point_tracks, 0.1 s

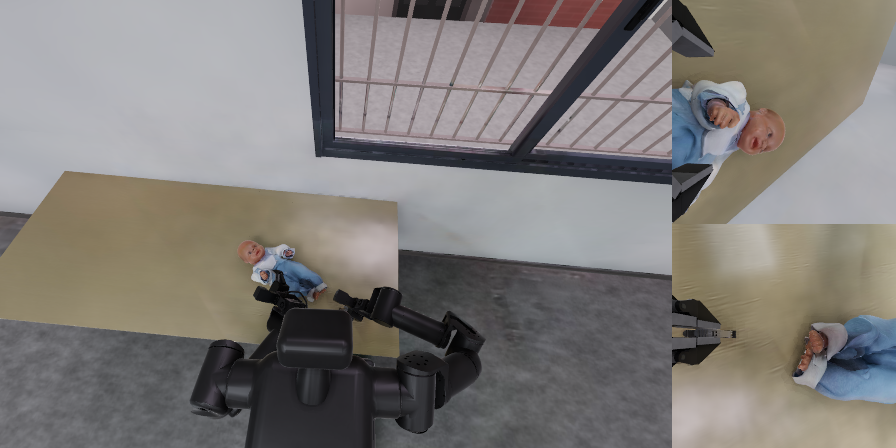R 47 373 1189, -39 28 88, 39 -81 43, 9. L -296 246 1173, -63 -30 72, 45 -89 2, 100. Camera 1298, 0 -48 -88
0: (359.6, 309.5, 1.084)
1: (345.5, 312.9, 1.183)
2: (348.0, 306.5, 1.196)
10: (280.6, 294.8, 1.087)
11: (273.5, 268.7, 1.174)
12: (260.8, 293.7, 1.172)

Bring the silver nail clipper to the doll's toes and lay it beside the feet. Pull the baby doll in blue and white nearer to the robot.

0: (367.0, 320.0, 1.073)
1: (352.5, 321.7, 1.173)
2: (354.2, 317.3, 1.182)
10: (280.7, 294.8, 1.087)
11: (273.5, 268.6, 1.174)
12: (260.7, 293.8, 1.172)
